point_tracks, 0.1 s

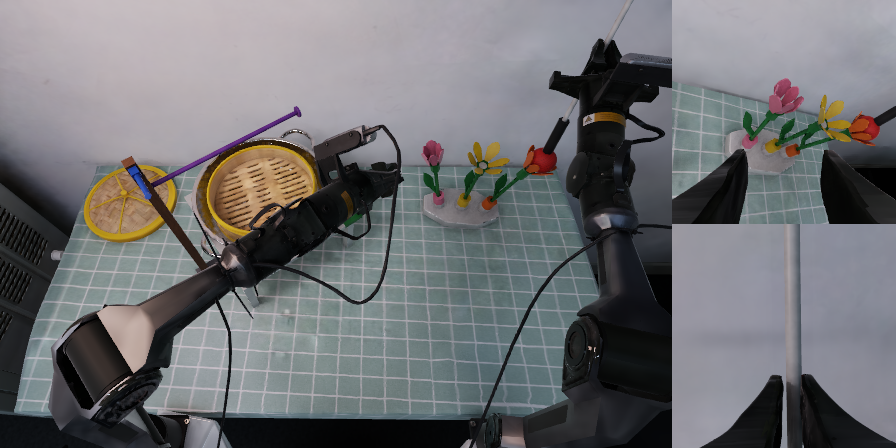R 415 -270 617, 25 -91 33, 97 20 -17, 8. L 77 -86 671, 56 -40 72, 73 -16 -66, 39. Camera 849, 0 -50 -87
0: (602.4, 113.3, 0.577)
1: (594.9, 48.4, 0.619)
2: (614.3, 50.8, 0.615)
10: (342.5, 198.3, 0.584)
11: (396.7, 168.3, 0.651)
12: (368.2, 177.0, 0.690)

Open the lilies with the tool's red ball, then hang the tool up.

0: (595.9, 115.6, 0.587)
1: (589.5, 53.7, 0.632)
2: (603.0, 55.5, 0.629)
10: (342.6, 198.2, 0.584)
11: (396.9, 168.1, 0.651)
12: (368.0, 177.0, 0.691)
